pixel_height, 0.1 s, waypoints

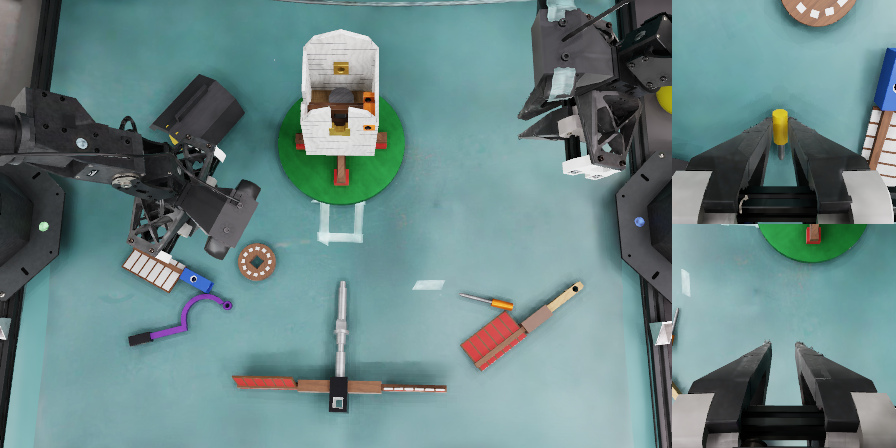R 196 600 242, -48 88 1, 1 0 100, 16. L -195 763 183, 13 99 -5, -43 1 -90, 10. Camera 786, -2 98 22, 100 2 0

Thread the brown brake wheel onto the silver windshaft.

R528124186500500500501 L197215019500499502490
